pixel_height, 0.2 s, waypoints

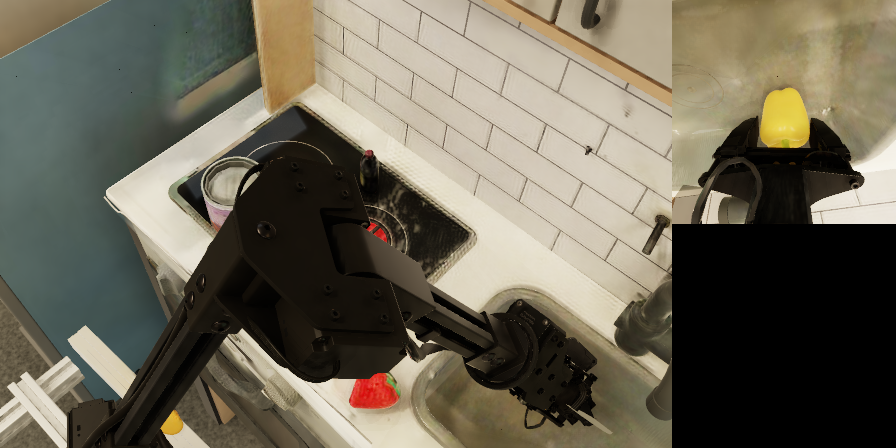R 200 614 259, 34 87 36, -61 -9 79, 50. Camera 595, 0 82 58, 100 0 0

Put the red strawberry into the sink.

R547372011500500500501
